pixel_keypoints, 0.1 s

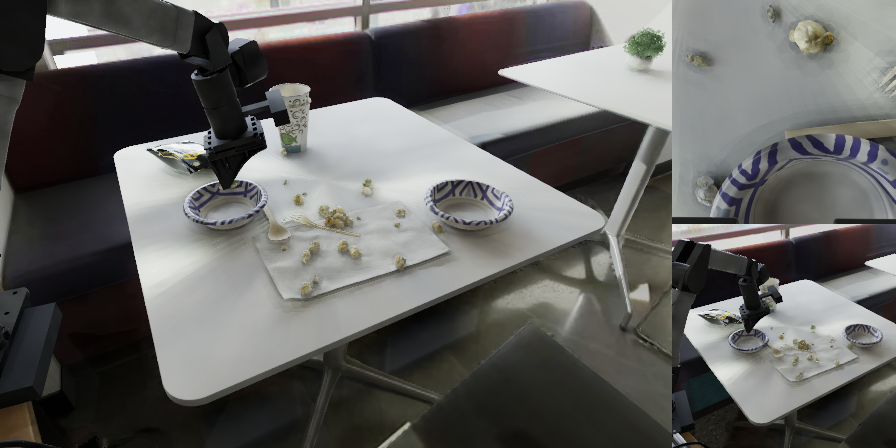R -201 -76 779, 18 75 64, 24 60 -77, 9. Camera 443, -2 -82 -58

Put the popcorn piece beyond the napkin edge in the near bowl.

R373366521395449513396459518
